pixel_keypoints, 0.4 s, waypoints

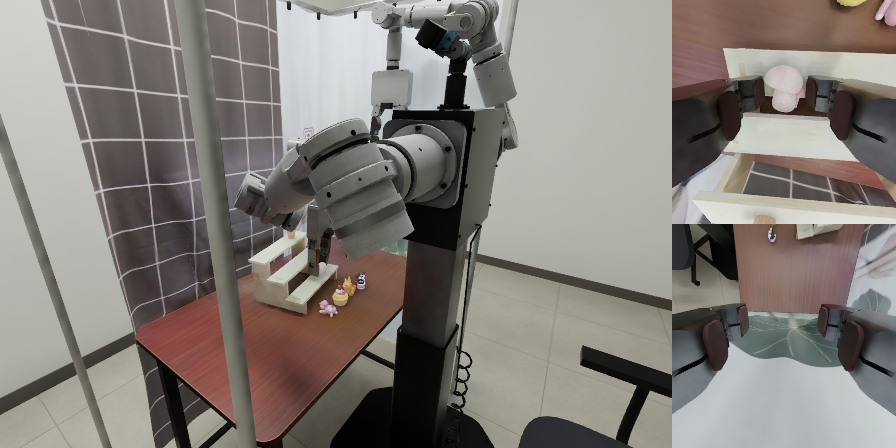R 208 -310 1316, -2 95 31, -80 -20 56, 101. L -66 165 1233, -7 89 44, -40 38 -83, 67. Camera 651, 0 -94 -34

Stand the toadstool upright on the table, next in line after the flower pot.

R553339500565387500538384500 L483527503476578499488558506
